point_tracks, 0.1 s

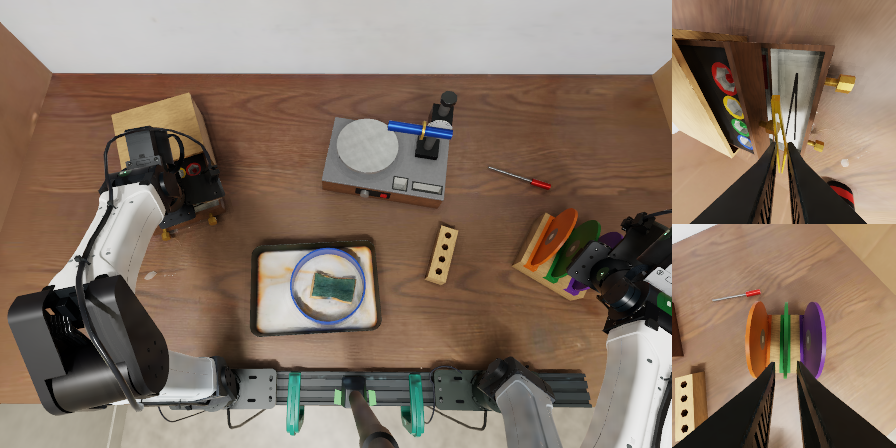R 453 60 638, 34 -21 92, 83 52 -19, 22. L -333 -46 747, -30 3 95, 34 94 8, 12. Camera 786, 0 -34 -94
0: (619.1, 282.6, 0.529)
1: (582.1, 251.6, 0.643)
2: (605.6, 264.6, 0.634)
10: (165.7, 195.8, 0.633)
11: (176.9, 208.9, 0.748)
12: (171.0, 194.3, 0.745)

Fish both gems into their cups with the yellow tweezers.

0: (619.0, 282.6, 0.529)
1: (581.8, 251.3, 0.643)
2: (606.1, 264.8, 0.634)
10: (172.5, 202.4, 0.656)
11: (181.5, 216.8, 0.771)
12: (176.7, 203.3, 0.770)
